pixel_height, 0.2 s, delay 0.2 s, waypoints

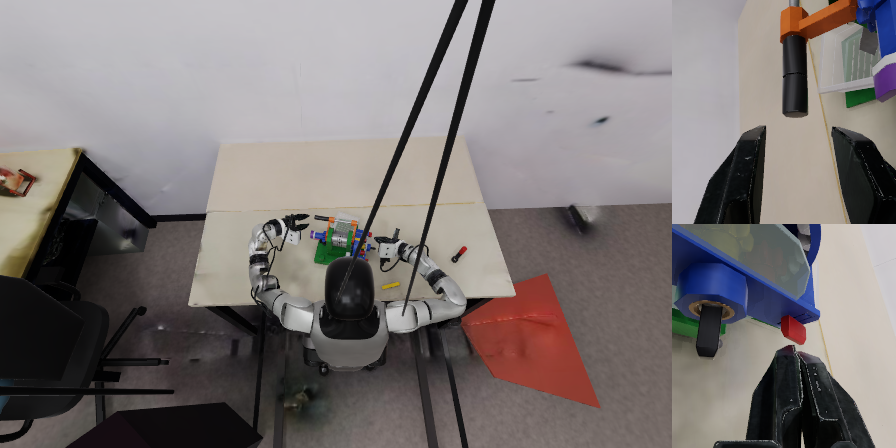R 144 1015 506, -68 44 58, 14 -70 70, 0. L -120 947 547, 81 35 48, -9 87 -49, 33. Camera 1119, -1 87 49, 100 1 0

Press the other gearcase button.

R379249124500499499500 L306221172499500499499
